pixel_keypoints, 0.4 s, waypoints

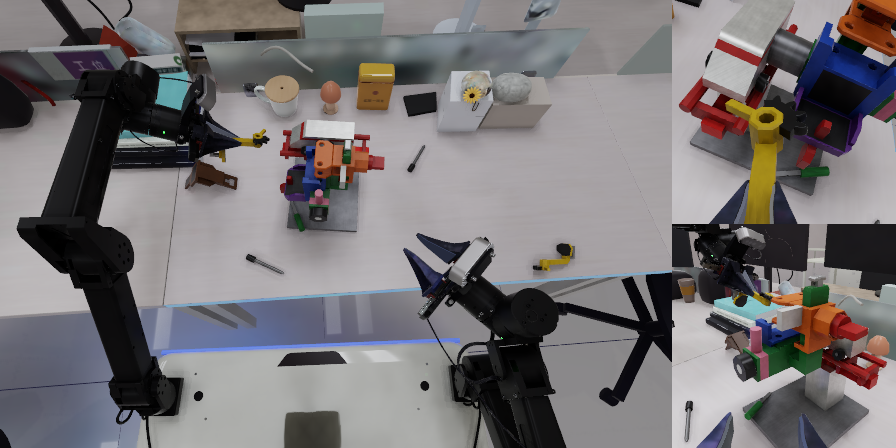R 133 37 581, -74 -63 25, 68 -66 32, 34. L -200 -164 688, 86 13 49, 23 76 -60, 12. Camera 793, 1 -39 -92

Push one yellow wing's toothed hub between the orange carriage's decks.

R639606500568552498590515501 L366365515431392477432379461
